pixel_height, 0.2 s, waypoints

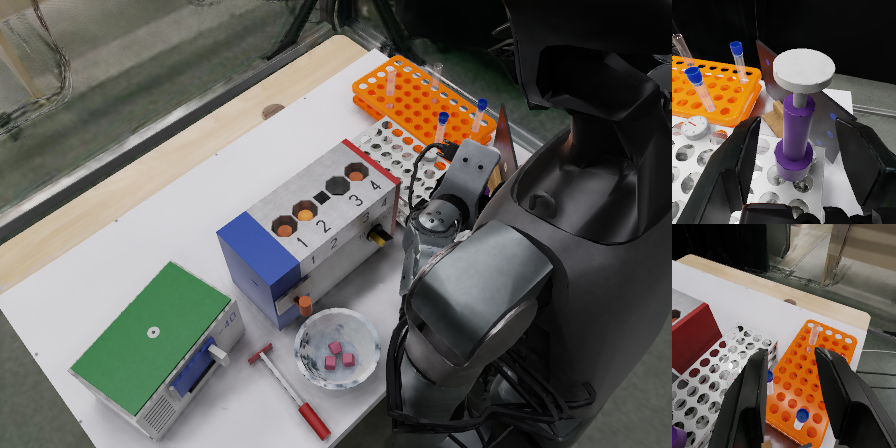R 222 530 645, -89 38 27, 29 2 96, 30. L 204 635 493, 57 32 76, 80 -1 -60, 50. Camera 773, 0 84 55, 100 0 0

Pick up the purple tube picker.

R499043243500500500501 L484177138500500500460
